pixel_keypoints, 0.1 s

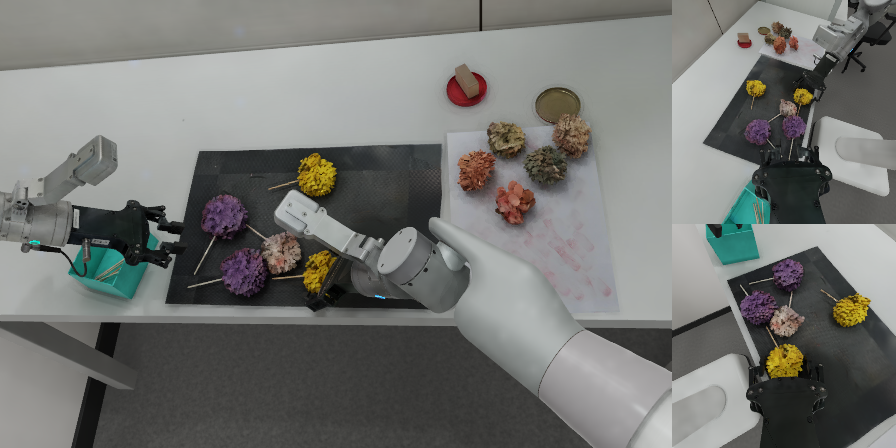R -15 70 908, -43 8 90, 49 -82 30, 70. L -219 18 867, 83 13 55, 25 78 -57, 27. Camera 853, -19 -44 -88

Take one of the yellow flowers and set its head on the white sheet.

R529575501473619501506535502 L246502500340543499337498502
